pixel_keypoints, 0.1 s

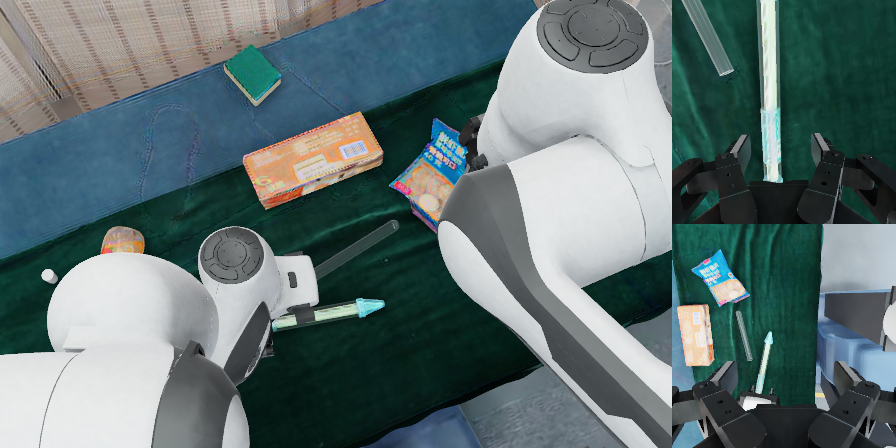R 162 -12 804, 0 34 94, 39 87 -31, 85. L -111 144 1161, 1 34 94, 20 92 -33, 55. Camera 1252, 0 -33 -94

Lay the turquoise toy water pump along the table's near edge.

L420611508432675508425607507
